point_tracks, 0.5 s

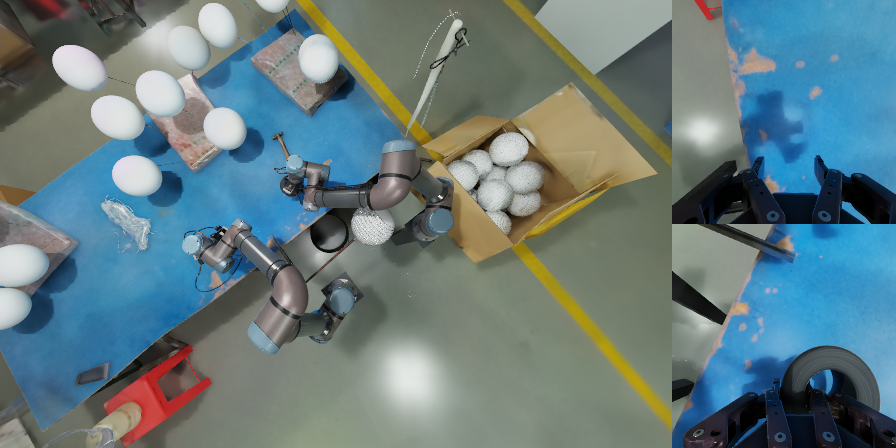R -210 -186 1420, -10 25 96, -86 -52 4, 32. L -540 120 1300, 3 13 99, -47 -88 13, 66. Camera 1486, -4 -13 -99
0: (296.6, 181.1, 1.304)
1: (301.6, 192.4, 1.419)
2: (293.5, 187.5, 1.421)
10: (216.1, 246.9, 1.181)
11: (224.4, 240.3, 1.306)
12: (231.5, 255.7, 1.294)

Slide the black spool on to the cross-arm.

0: (322.3, 148.1, 1.211)
1: (316.1, 159.5, 1.323)
2: (313.3, 156.5, 1.320)
10: (216.1, 246.9, 1.181)
11: (224.4, 240.3, 1.306)
12: (231.4, 255.6, 1.294)
